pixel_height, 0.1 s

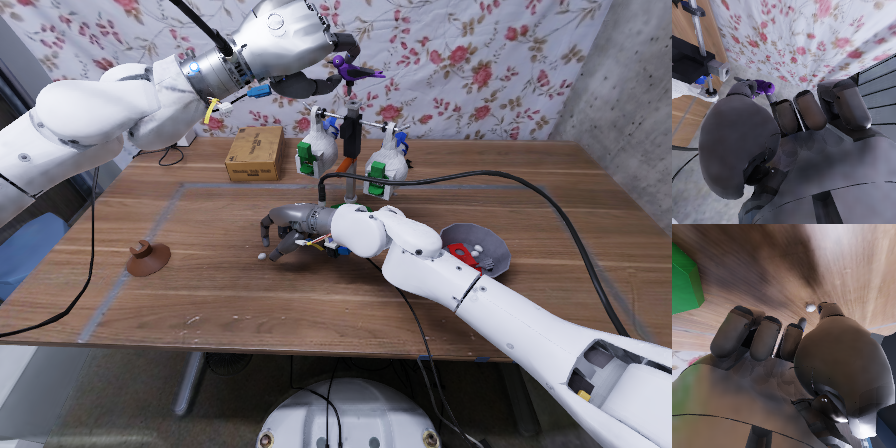R -154 503 399, -48 87 -13, 30 2 -95, 27, tips -40 -142 235, -39 -177 235, -13 -138 139, 5 -143 129, 24 -148 124. L 8 167 493, 48 47 74, 53 -83 19, 17, tips -54 154 222, -53 181 224, -25 148 130, -6 152 122, 13 163 111. Camera 538, -1 73 69, 100 1 0

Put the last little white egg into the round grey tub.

R265247036501499500503t500499500i500501500m500500500 L349072367502501501483t500499500i500499500
